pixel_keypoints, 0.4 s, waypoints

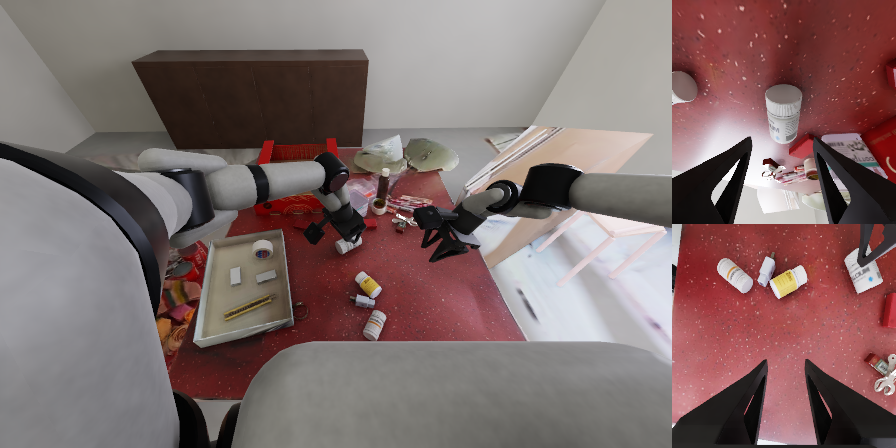R 218 64 548, -41 68 60, -18 -71 68, 39. L 35 25 675, 22 56 80, -55 -60 58, 64. Base. Camera 575, 0 -69 -72

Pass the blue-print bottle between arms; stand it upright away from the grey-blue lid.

R632486498600559495587525503 L505475518504499519523528514 B500500500
